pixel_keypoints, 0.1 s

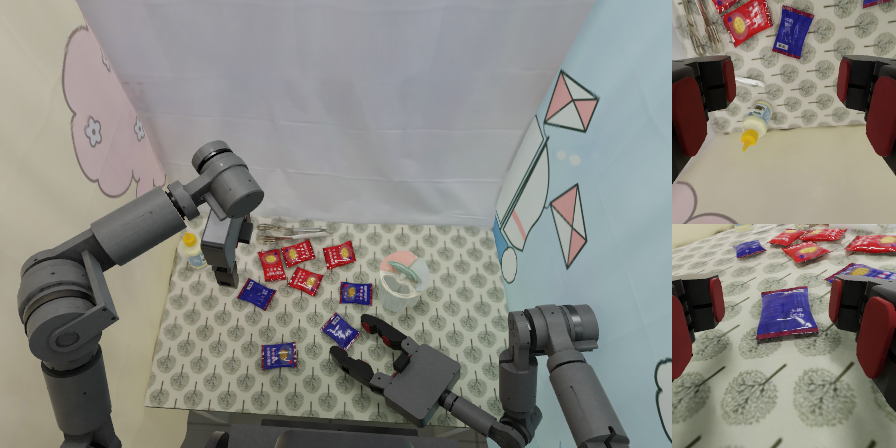R 43 311 1213, -73 -34 59, 67 -55 50, 106. L -245 82 1093, -12 41 90, -20 88 -43, 106. Camera 1261, 0 -49 -87

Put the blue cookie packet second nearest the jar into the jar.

R550706502500695503531647500 L397522500
